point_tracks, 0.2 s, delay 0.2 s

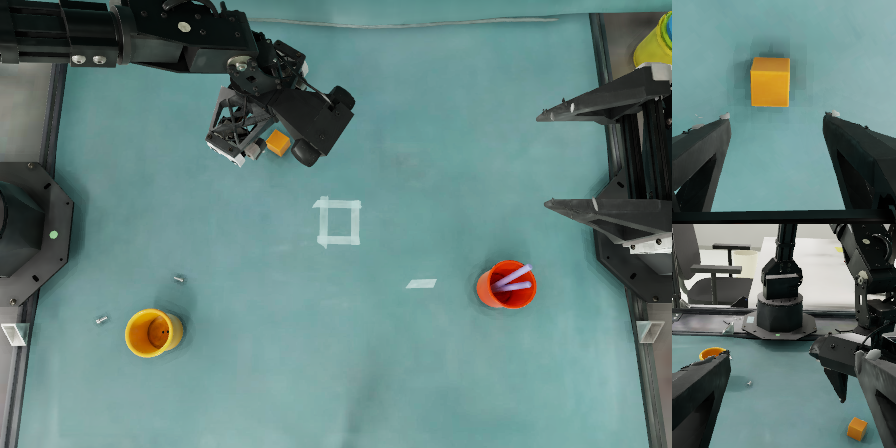R 185 -52 383, -100 0 -3, 0 -98 18, 66. L -93 -131 639, 1 20 98, -54 83 -16, 51. Camera 668, 1 -21 -98
0: (705.3, 161.8, 0.386)
1: (566.9, 212.4, 0.375)
2: (557.6, 111.2, 0.390)
10: (251.4, 85.0, 0.521)
11: (253.2, 148.6, 0.633)
12: (282.3, 107.6, 0.644)

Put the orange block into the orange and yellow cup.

0: (705.3, 161.7, 0.386)
1: (566.8, 212.1, 0.375)
2: (557.6, 111.0, 0.390)
10: (261.1, 79.4, 0.522)
11: (257.5, 144.0, 0.632)
12: (287.9, 105.3, 0.645)
